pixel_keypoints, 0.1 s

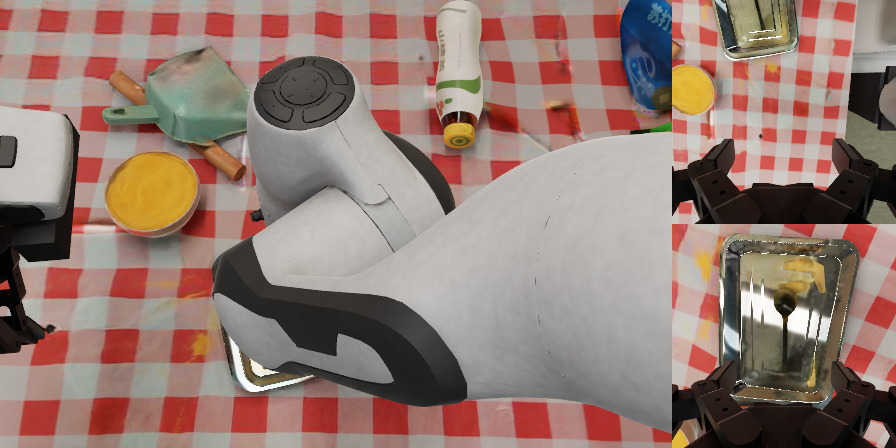R -22 51 781, 0 43 90, 32 86 -41, 85. L -241 44 580, 3 43 90, 8 90 -43, 85. Camera 855, 0 -42 -91

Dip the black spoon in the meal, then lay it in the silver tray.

R480504496468508498498641496
